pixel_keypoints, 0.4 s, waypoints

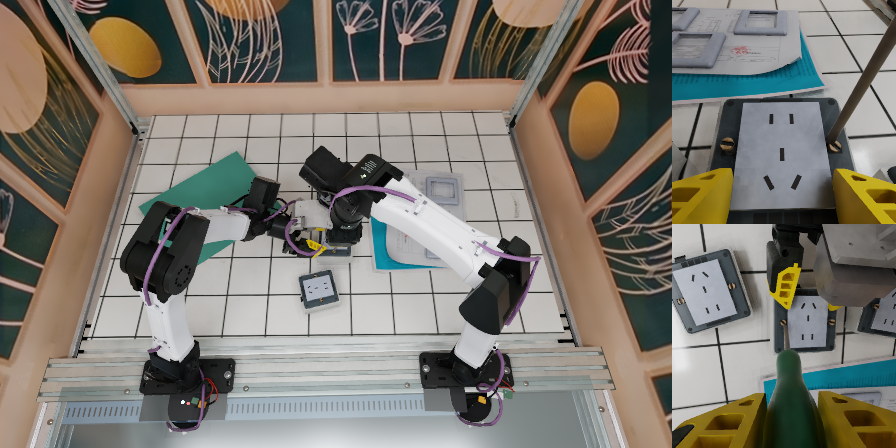R 3 13 823, -16 31 94, -1 -95 31, 26. L -33 35 977, 92 26 29, -9 86 -50, 51. Camera 933, 0 -49 -87

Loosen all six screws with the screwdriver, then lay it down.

R514484517502518519501505510 L436510514480545526481513524
